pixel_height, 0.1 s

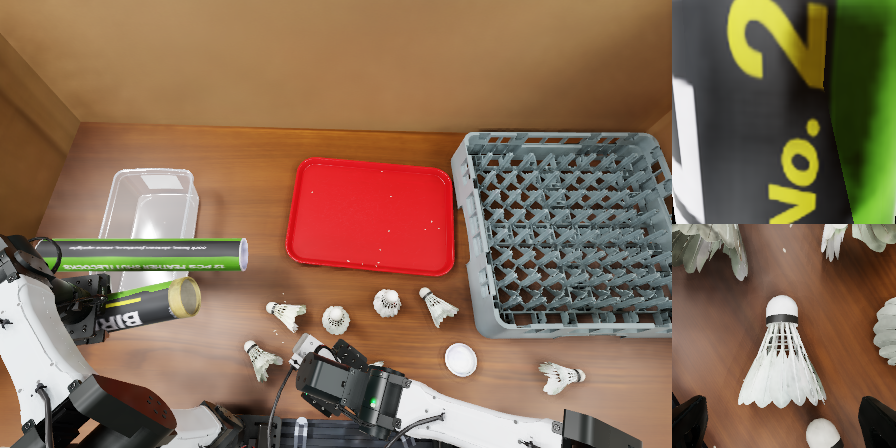R -13 798 44, -34 91 24, 57 0 82, 74. L -413 711 132, -2 100 1, -15 -1 99, 68. Camera 891, 1 91 41, 100 -1 0

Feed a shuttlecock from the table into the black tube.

R324370093500500500499 L112326163501501496459
